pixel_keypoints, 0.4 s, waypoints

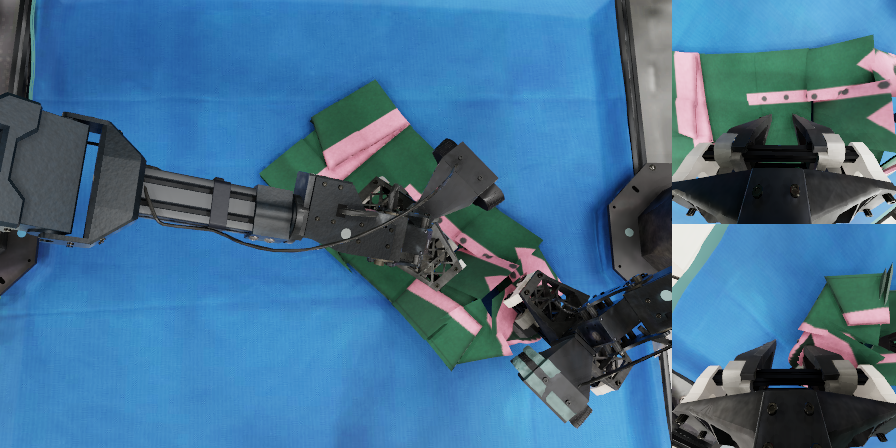R 245 151 751, -27 37 89, -70 -71 8, 34. L 108 10 791, 29 -1 96, 65 74 -19, 34. Camera 792, 3 -22 -98

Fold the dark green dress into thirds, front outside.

R783680473722720481694678473 L561516521590536520560488519
